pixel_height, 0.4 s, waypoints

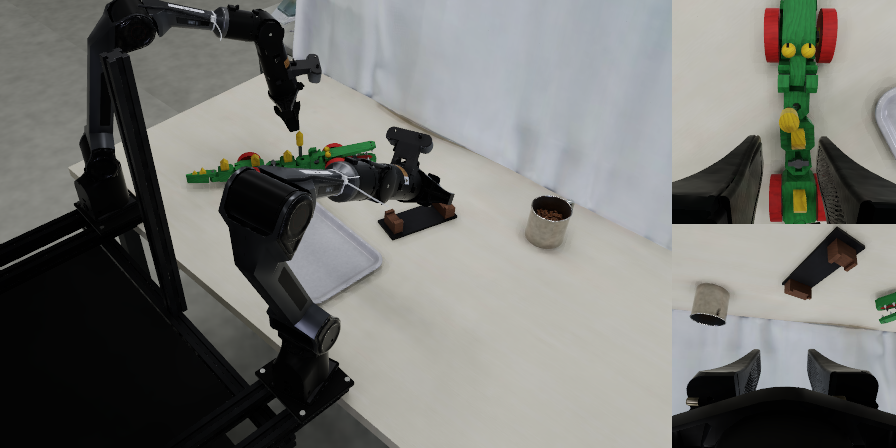R 154 762 937, 47 59 66, -83 3 56, 43. L -94 821 1231, 20 98 3, 14 0 -99, 35. Camera 967, 0 68 74, 100 0 0

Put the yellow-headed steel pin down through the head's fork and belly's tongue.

R422235180489526515501 L294120145501499499499
